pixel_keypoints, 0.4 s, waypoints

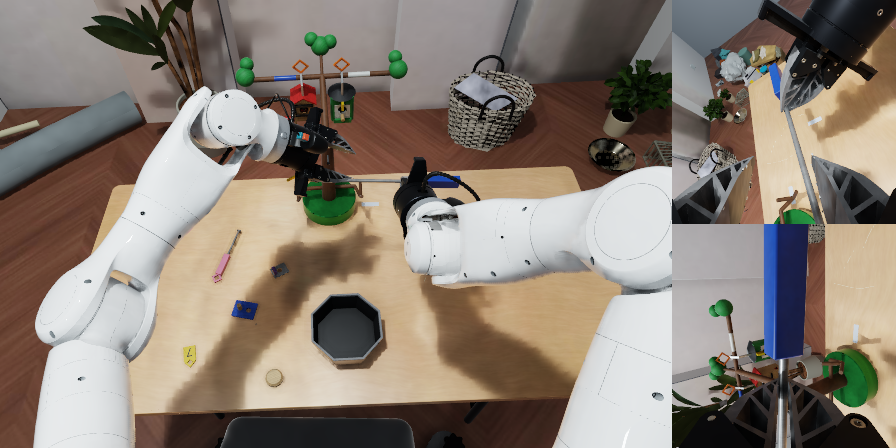R 126 -78 924, -10 -46 88, -6 89 46, 3. L 22 -102 884, 77 19 61, -18 98 -8, 39. Camera 974, -1 -57 -82

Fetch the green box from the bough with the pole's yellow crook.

R583480501571433504564442497 L459386499511441499517388499
